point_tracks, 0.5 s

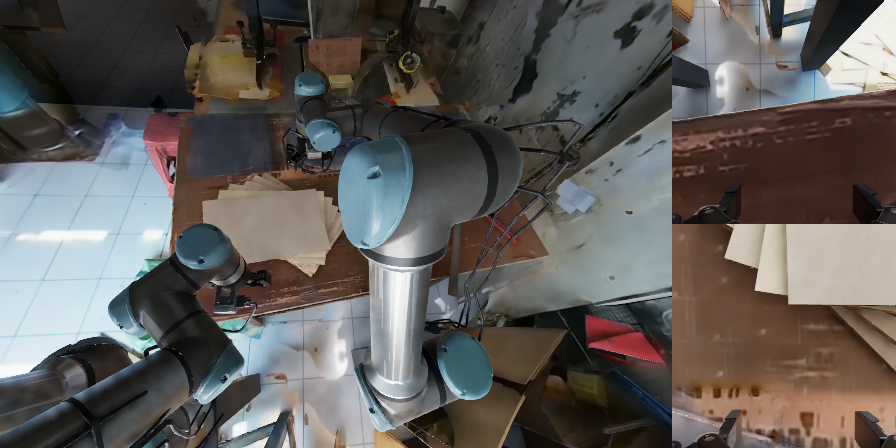R -95 -199 896, -10 47 88, -97 13 -19, 88. L -246 167 690, -10 43 90, -99 1 -11, 88. Camera 757, 10 -45 -89
0: (309.4, 141.7, 0.791)
1: (324.0, 165.9, 0.906)
2: (293.6, 168.7, 0.886)
10: (233.4, 274.6, 0.583)
11: (224.3, 286.6, 0.684)
12: (265.4, 285.1, 0.696)

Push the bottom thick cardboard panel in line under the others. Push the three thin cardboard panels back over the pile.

0: (304.5, 150.7, 0.820)
1: (319.2, 173.1, 0.936)
2: (289.7, 176.0, 0.915)
10: (236.7, 276.1, 0.617)
11: (227.3, 287.4, 0.718)
12: (266.5, 286.1, 0.730)
